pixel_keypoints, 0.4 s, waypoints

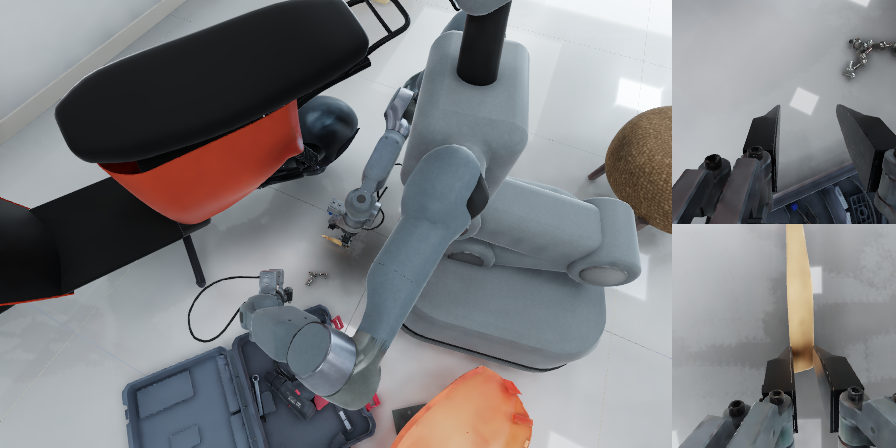R 36 75 1350, -12 46 88, 44 -77 46, 14. L -169 202 1151, 0 -3 100, 100 1 0, 36. Camera 1244, 1 -51 -86

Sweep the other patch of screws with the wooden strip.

R521495515515519518518514512 L440609500453596500438596500
